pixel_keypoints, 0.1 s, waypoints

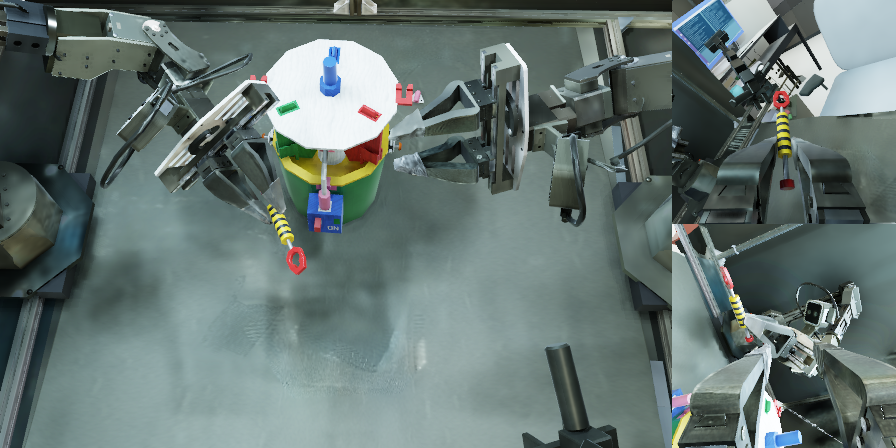R 63 -71 600, -96 29 -5, -17 -67 -73, 32. L -67 -15 660, 58 81 -12, -72 58 38, 12. Camera 836, -1 -44 -90

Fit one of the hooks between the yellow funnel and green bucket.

R653334490544436471539383471 L390305440450454420462435422
